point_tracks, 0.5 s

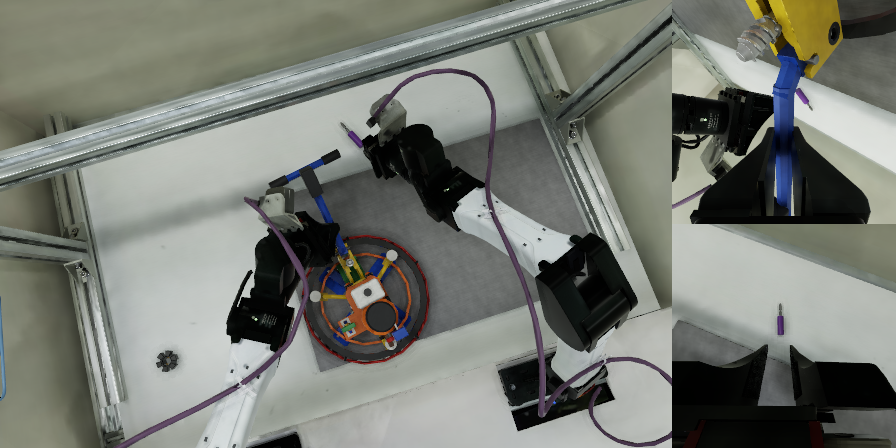R 77 -156 927, -53 -54 65, 77 -62 12, 34. L -13 6 824, 37 -69 62, -81 9 59, 14. Camera 956, 0 -19 -98
0: (412.3, 174.8, 0.850)
1: (364.0, 154.8, 0.924)
2: (384.4, 138.8, 0.931)
10: (300.8, 277.9, 0.749)
11: (321.6, 227.9, 0.834)
12: (336.6, 226.3, 0.814)

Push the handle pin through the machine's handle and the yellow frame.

0: (407.6, 167.4, 0.867)
1: (359.7, 149.4, 0.941)
2: (379.1, 133.2, 0.947)
10: (300.8, 277.9, 0.749)
11: (324.6, 227.6, 0.830)
12: (333.5, 226.7, 0.818)
